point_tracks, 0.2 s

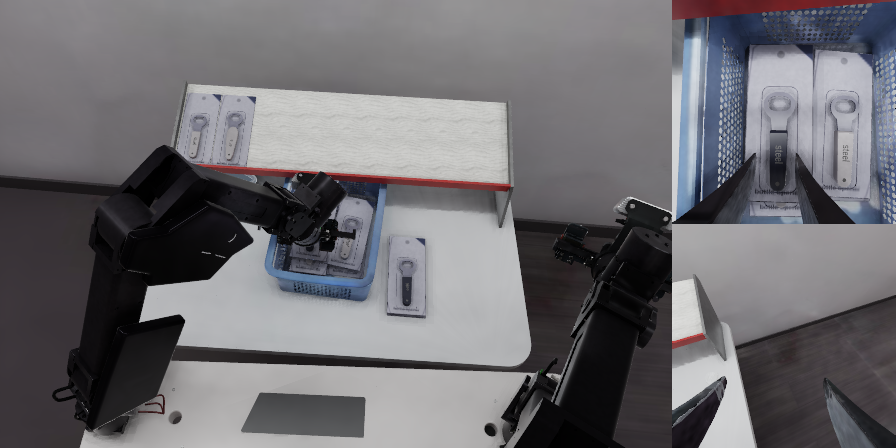R 426 35 867, 38 -34 86, 89 39 -24, 88. L -48 21 1064, 6 11 99, 99 13 -8, 35. Camera 943, 1 -55 -83
0: (616.1, 279.9, 0.764)
1: (577.8, 233.1, 0.880)
2: (648.5, 261.1, 0.854)
10: (302.9, 228.8, 0.945)
11: (324.8, 236.9, 1.062)
12: (296.2, 233.0, 1.066)

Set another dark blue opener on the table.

0: (615.9, 279.7, 0.764)
1: (577.7, 233.0, 0.880)
2: (648.3, 261.1, 0.854)
10: (303.2, 229.8, 0.950)
11: (325.8, 237.8, 1.067)
12: (296.9, 233.6, 1.072)
